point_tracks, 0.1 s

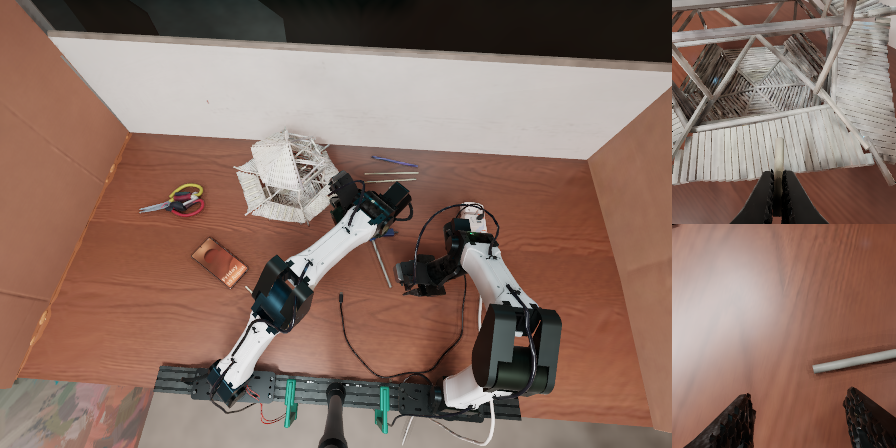R 184 160 836, -58 43 69, -18 -90 40, 45. L -6 -59 848, -52 -35 78, 78 -56 27, 3. Camera 914, 0 -40 -92
0: (443.1, 269.9, 0.753)
1: (409.2, 297.0, 0.823)
2: (402.6, 273.0, 0.849)
10: (359.8, 216.6, 0.754)
11: (337.3, 199.5, 0.851)
12: (330.5, 204.2, 0.845)

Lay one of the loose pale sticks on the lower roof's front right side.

0: (443.1, 269.9, 0.753)
1: (409.3, 297.2, 0.823)
2: (402.6, 272.8, 0.849)
10: (360.5, 215.2, 0.764)
11: (337.5, 198.3, 0.859)
12: (331.7, 202.4, 0.854)
